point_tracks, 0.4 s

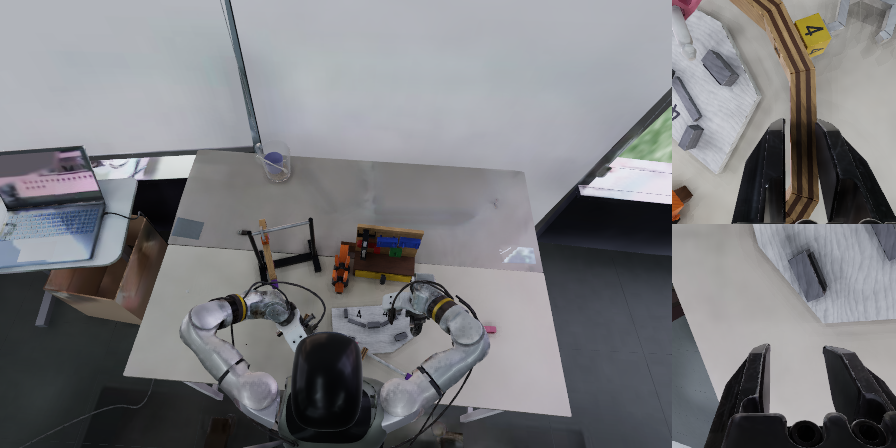R 212 277 1061, 3 77 63, 16 -63 76, 29. L -68 304 1059, 50 63 59, -78 63 0, 14. Camera 1136, 0 -51 -86
0: (420.7, 299.0, 0.984)
1: (416.1, 336.4, 1.042)
2: (416.3, 321.0, 1.079)
10: (283.9, 316.6, 0.988)
11: (305.2, 343.0, 1.058)
12: (315.2, 335.0, 1.059)

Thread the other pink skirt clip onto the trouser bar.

0: (434.0, 301.3, 0.989)
1: (435.5, 335.8, 1.052)
2: (435.4, 320.1, 1.085)
10: (308.8, 304.5, 0.999)
11: (328.3, 332.4, 1.067)
12: (334.7, 328.7, 1.065)
